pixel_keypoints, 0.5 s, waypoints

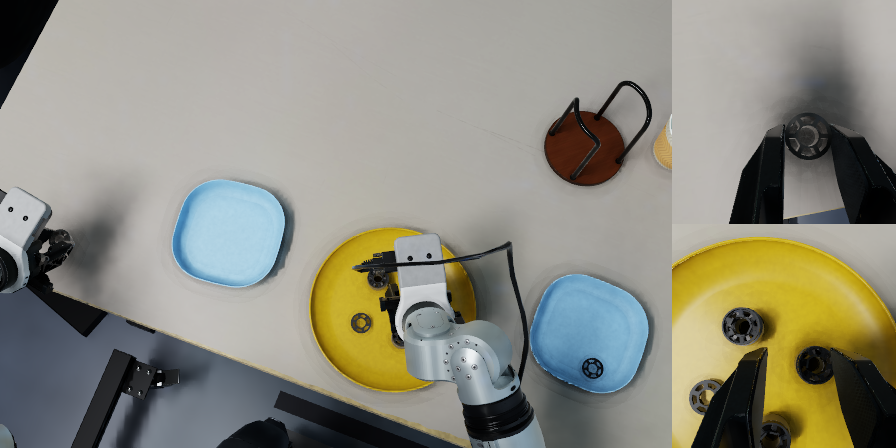R 89 75 986, -5 -29 96, 99 -12 2, 35. L -338 20 1015, 32 -27 91, 86 48 -17, 25. Camera 1017, 0 -29 -96

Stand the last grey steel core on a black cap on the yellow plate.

R684687474632645480682639481 L259605473341580470323550471
